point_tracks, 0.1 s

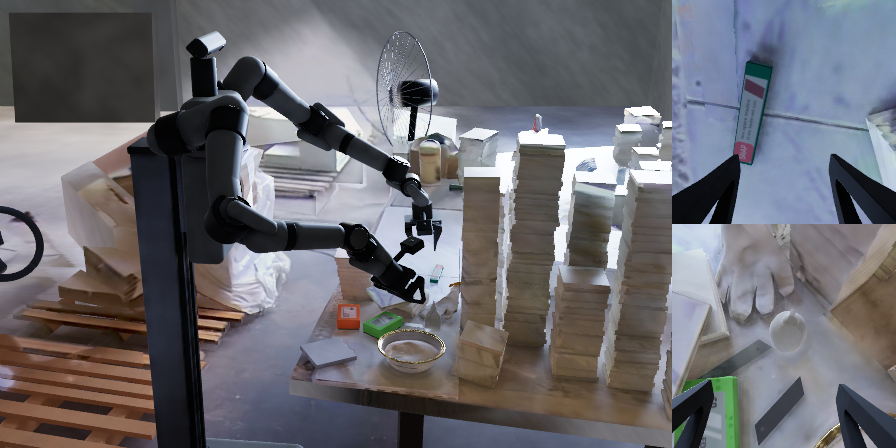R 178 169 1780, 54 56 63, 62 24 -75, 75. L 252 67 2127, 8 95 31, -100 6 8, 56. Camera 881, 0 -94 -34
0: (385.3, 268.5, 1.704)
1: (396.9, 288.5, 1.815)
2: (424.4, 300.8, 1.744)
10: (422.2, 207.5, 2.089)
11: (410.7, 248.3, 2.130)
12: (437.4, 246.8, 2.124)

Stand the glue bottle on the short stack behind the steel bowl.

0: (388.1, 271.8, 1.712)
1: (402.6, 288.7, 1.823)
2: (428.4, 302.6, 1.750)
10: (426.6, 212.3, 2.087)
11: (415.3, 253.4, 2.126)
12: (442.0, 251.8, 2.119)
